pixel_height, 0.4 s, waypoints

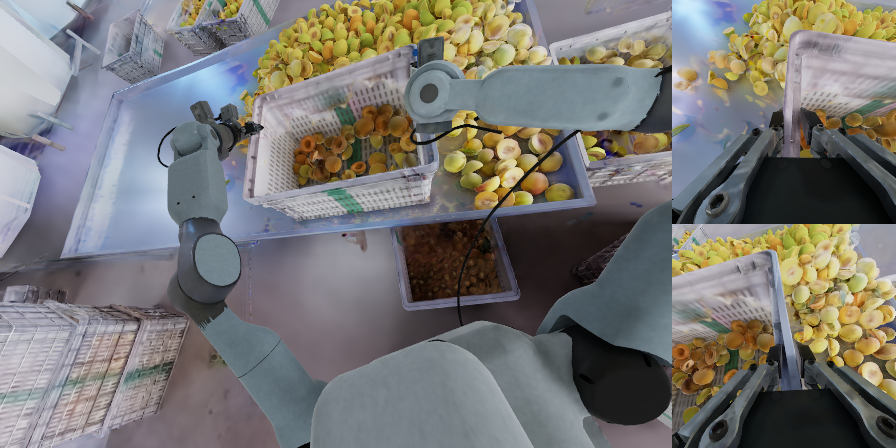R 10 604 520, -4 77 64, 99 12 -7, 19. L -509 608 579, 0 74 67, 99 -9 9, 20. Camera 1234, -34 89 31, 93 36 0

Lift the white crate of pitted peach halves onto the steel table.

R424100628500500500531 L260128628500501500530
